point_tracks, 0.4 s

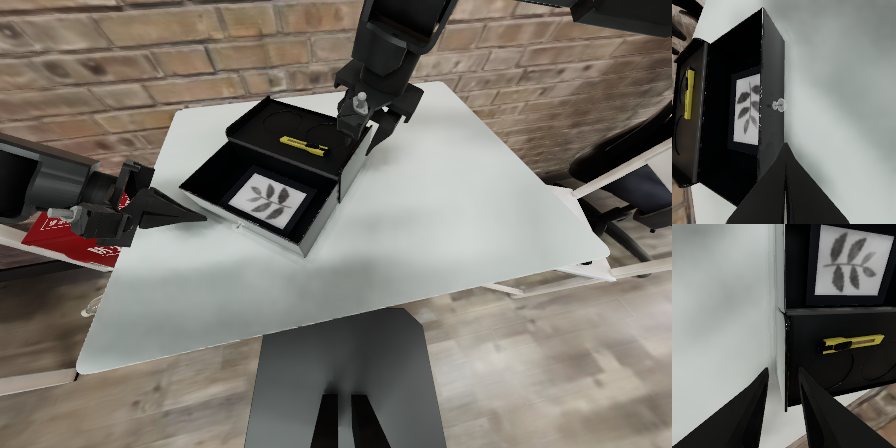R 39 -133 309, -20 45 87, -88 -47 5, 33. L -220 -11 299, 64 22 73, -38 92 6, 0. Base. Camera 299, -1 -50 -87
0: (393.6, 52.2, 0.204)
1: (374.2, 150.7, 0.307)
2: (345.4, 135.9, 0.310)
10: (71.7, 190.4, 0.211)
11: (195.8, 222.8, 0.300)
12: (200.1, 211.2, 0.298)
base: (0.000, 0.000, 0.000)

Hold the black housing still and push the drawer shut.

0: (392.1, 49.1, 0.203)
1: (373.9, 148.6, 0.307)
2: (344.5, 133.6, 0.310)
10: (72.9, 191.5, 0.212)
11: (196.1, 223.8, 0.300)
12: (200.4, 212.2, 0.299)
